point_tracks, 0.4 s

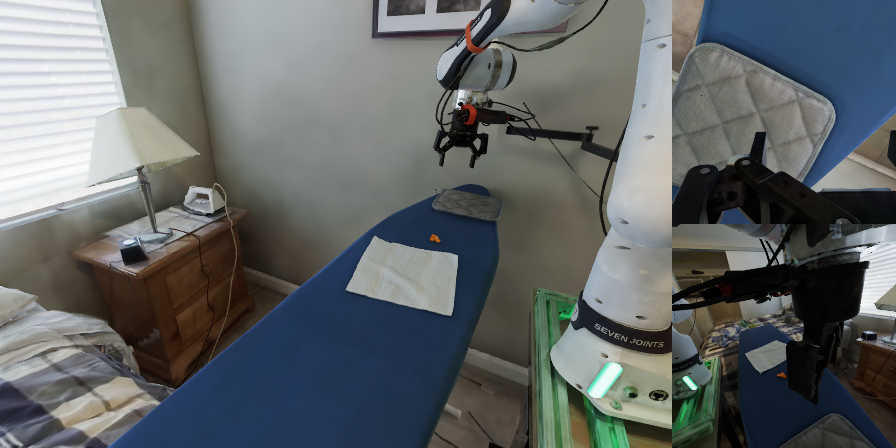R 365 -173 1029, -6 91 42, -100 -7 1, 87. Camera 434, -1 -90 -43
0: (464.7, 126.6, 0.979)
1: (473.7, 168.3, 1.028)
2: (438.3, 165.8, 1.030)

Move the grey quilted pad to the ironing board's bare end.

0: (461.2, 129.0, 1.028)
1: (470.4, 169.2, 1.073)
2: (435.8, 165.6, 1.088)
